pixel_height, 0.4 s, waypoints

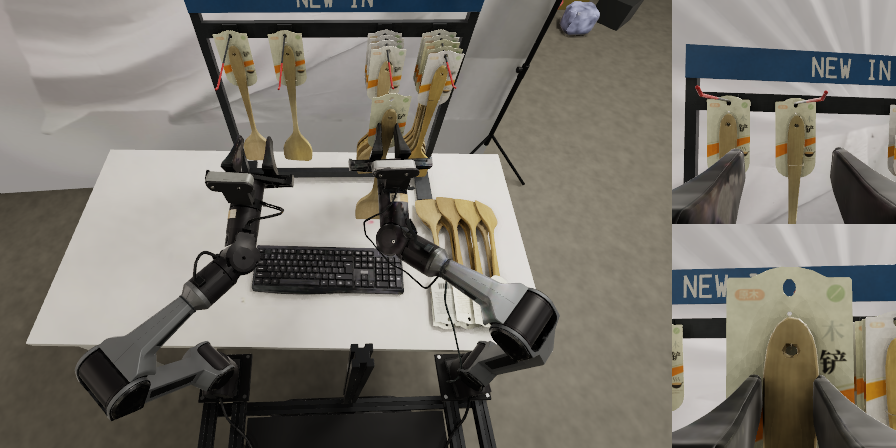R 107 537 540, -4 -38 93, 100 2 5, 27. L -154 522 488, 8 -31 95, 100 -3 -9, 50. Camera 1016, 0 86 51, 100 0 0

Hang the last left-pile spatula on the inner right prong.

R389126481502507497473 L253143486506488504499
